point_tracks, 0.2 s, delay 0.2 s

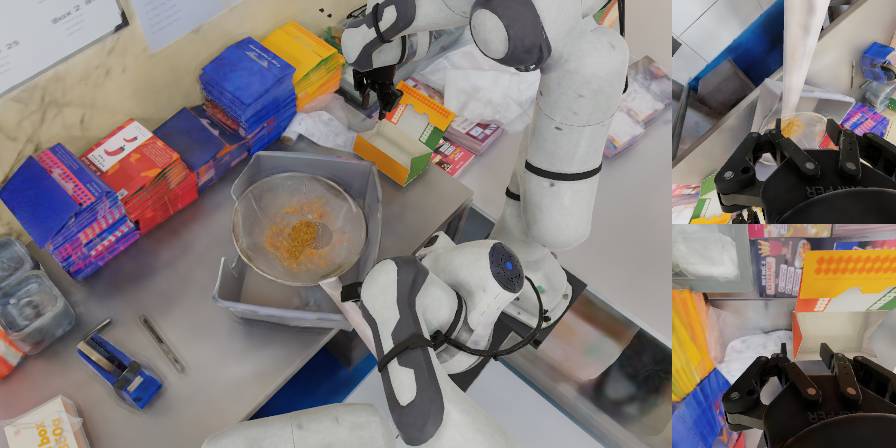R 93 -283 1334, -6 58 81, 72 59 -37, 53. L 45 130 971, -50 22 84, -86 -5 -50, 67. Camera 1098, 0 -53 -85
0: (379.6, 70.4, 1.236)
1: (363.0, 102.3, 1.347)
2: (384.7, 117.3, 1.320)
10: (401.1, 288.1, 0.870)
11: (340.4, 296.7, 0.949)
12: (381.1, 295.9, 0.993)

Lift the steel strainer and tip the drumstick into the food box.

0: (377.4, 71.6, 1.245)
1: (360.9, 103.5, 1.355)
2: (382.9, 118.1, 1.329)
10: (405.4, 293.1, 0.874)
11: (345.8, 302.0, 0.956)
12: (386.7, 300.2, 0.997)
